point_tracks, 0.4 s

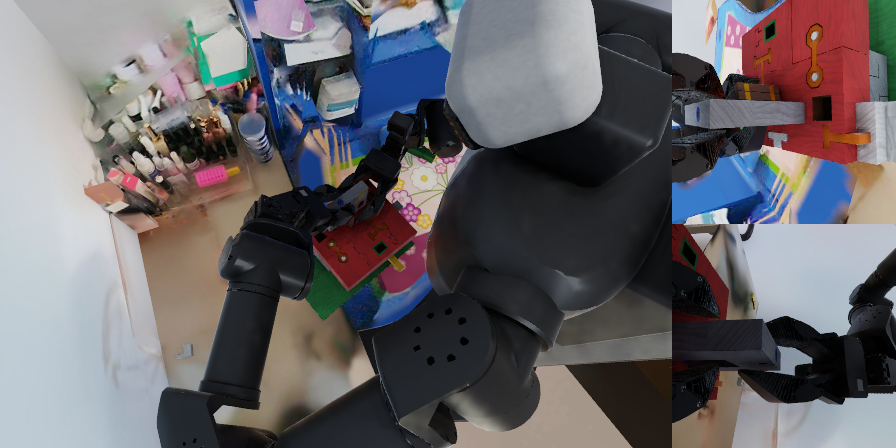R 26 -19 936, -56 77 -29, -83 -53 20, 46. L 19 -47 899, 55 -19 81, -63 -73 26, 29. Camera 1000, 0 -34 -94
0: (377.1, 174.6, 0.971)
1: (360.4, 223.2, 0.929)
2: (335.2, 207.4, 0.943)
10: (311.2, 210.6, 0.801)
11: (337.8, 193.0, 0.905)
12: (352.7, 209.8, 0.893)

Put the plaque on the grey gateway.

0: (380.7, 169.5, 0.974)
1: (364.5, 217.9, 0.933)
2: (338.7, 201.7, 0.946)
10: (306.7, 212.1, 0.788)
11: (334.2, 194.1, 0.893)
12: (349.5, 211.3, 0.880)
